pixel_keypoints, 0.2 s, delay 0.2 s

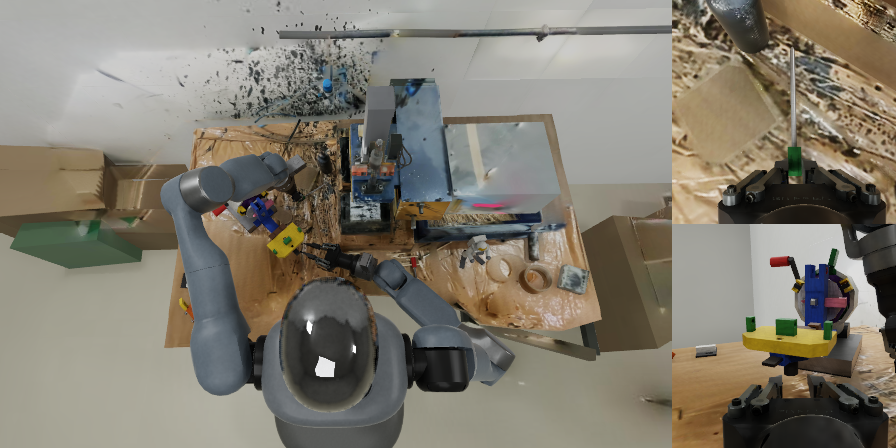R -104 82 1261, -92 -26 29, 35 -87 34, 27. L -132 -94 1398, 20 23 95, 57 76 -30, 14. Camera 1283, -1 -36 -93

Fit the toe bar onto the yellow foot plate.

R513559495477553496483534496 L455446500466465502463459498
